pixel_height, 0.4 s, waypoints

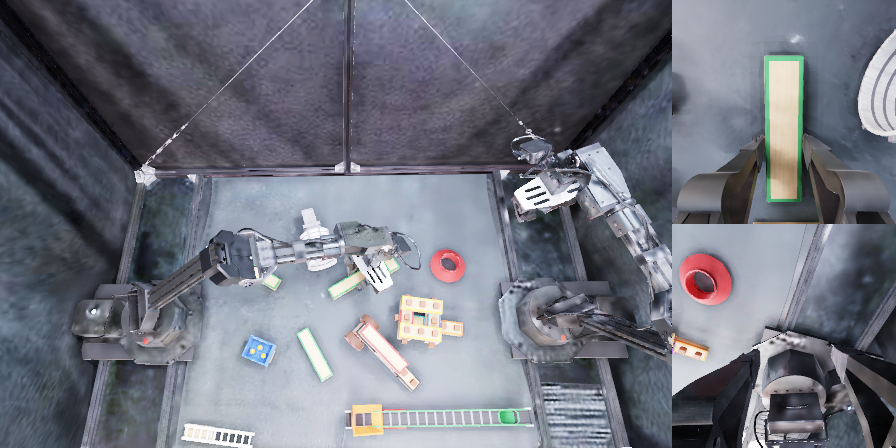R 413 822 381, 0 100 0, 94 0 35, 54. L 33 1042 296, -22 97 -13, -51 0 86, 34. Camera 1056, -2 92 40, 100 2 0

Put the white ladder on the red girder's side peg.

R533212234500500500502 L359275051500501499523
